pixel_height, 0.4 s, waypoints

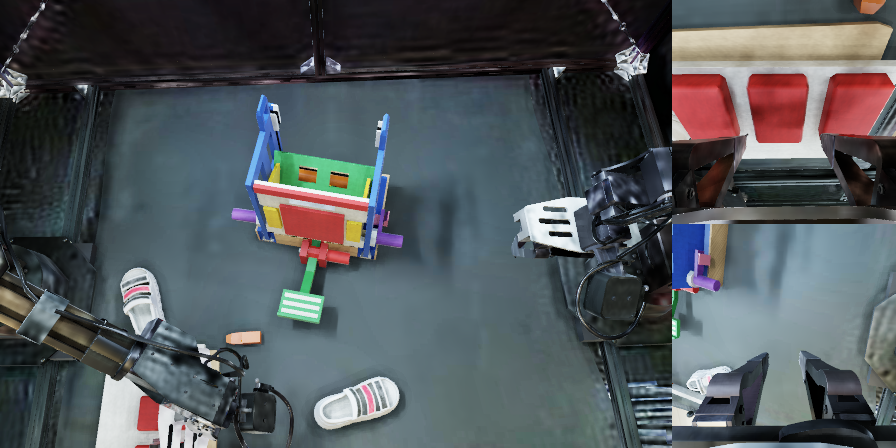R 249 654 241, -29 96 -1, 95 29 7, 29. L -248 772 44, -50 87 -2, 2 -1 -100, 58. Camera 837, -1 92 39, 100 1 0

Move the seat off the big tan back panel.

R533248183499499500501 L161411037503500502501
